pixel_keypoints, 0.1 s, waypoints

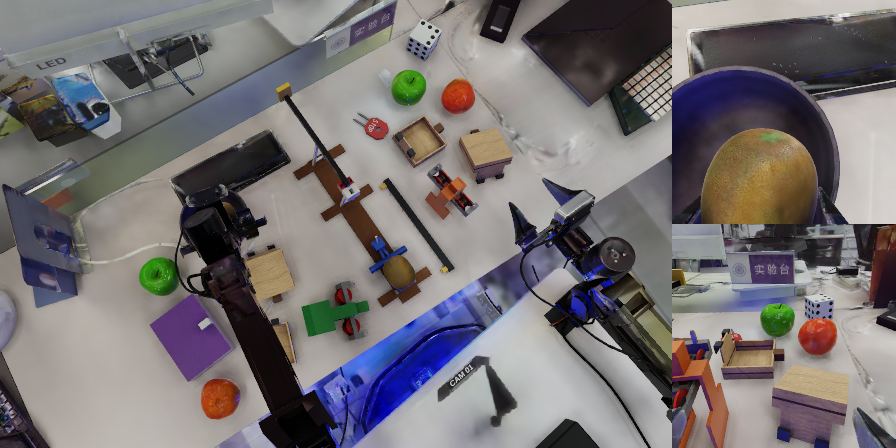R 381 -55 961, -57 -77 29, 82 -54 18, 84. L -228 -5 986, -22 -37 90, 94 -34 9, 54. Camera 1062, 1 -23 -97

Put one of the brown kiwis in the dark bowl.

R735530500 L388530509395489506380497510
